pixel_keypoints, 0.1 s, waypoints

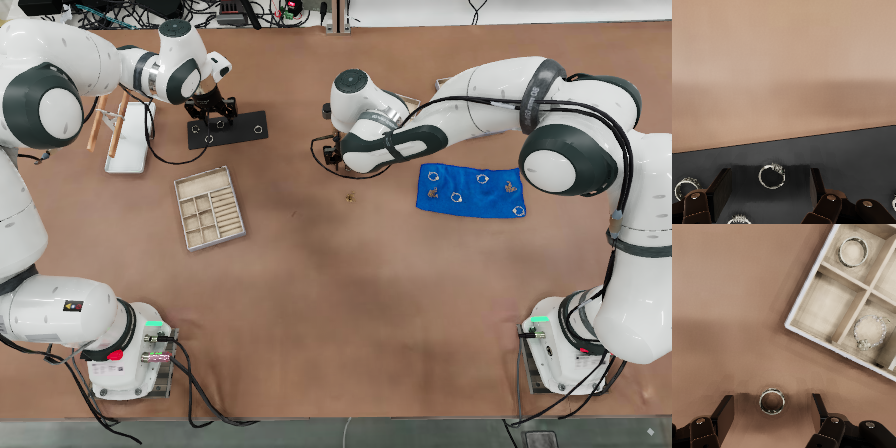R 38 -168 1156, 2 36 93, 99 -11 2, 68. L -352 -306 1211, 1 36 93, 100 -3 0, 68. Camera 1035, -1 -35 -93

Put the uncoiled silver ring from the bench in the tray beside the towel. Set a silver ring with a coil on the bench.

R514379500505414500521412500 L372310500393348500376350500
